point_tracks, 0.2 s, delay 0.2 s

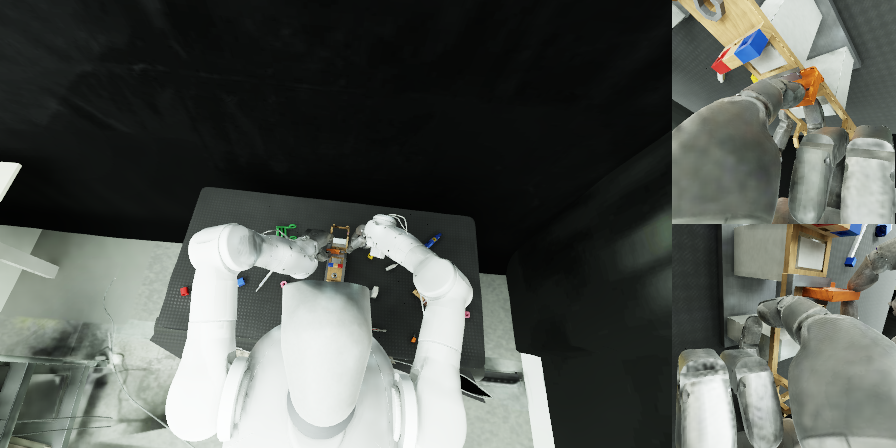R 48 99 1232, -54 70 47, -34 33 -88, 3, tips -36 -91 189, -34 -98 189, -21 -77 97, -3 -80 91, 17 -87 79. L -23 97 1196, 25 46 85, -4 -88 48, 5, tips -38 94 188, -39 105 189, -20 80 100, 0 82 92, 19 85 84. Camera 1242, 2 -43 -90
0: (367.2, 228.3, 1.176)
1: (349.7, 249.0, 1.243)
2: (347.8, 251.5, 1.222)
3: (-0.036, -0.091, 0.189)
4: (-0.034, -0.098, 0.189)
5: (-0.021, -0.077, 0.097)
6: (-0.003, -0.080, 0.091)
7: (0.017, -0.087, 0.079)
10: (320.4, 236.7, 1.094)
11: (329.8, 247.4, 1.202)
12: (330.0, 253.5, 1.190)
13: (-0.038, 0.094, 0.188)
14: (-0.039, 0.105, 0.189)
15: (-0.020, 0.080, 0.100)
16: (0.000, 0.082, 0.092)
17: (0.019, 0.085, 0.084)

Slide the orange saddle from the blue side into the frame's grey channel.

0: (367.1, 228.3, 1.176)
1: (349.7, 249.0, 1.243)
2: (347.6, 251.6, 1.222)
10: (323.7, 237.0, 1.093)
11: (332.8, 248.3, 1.201)
12: (333.0, 253.3, 1.191)
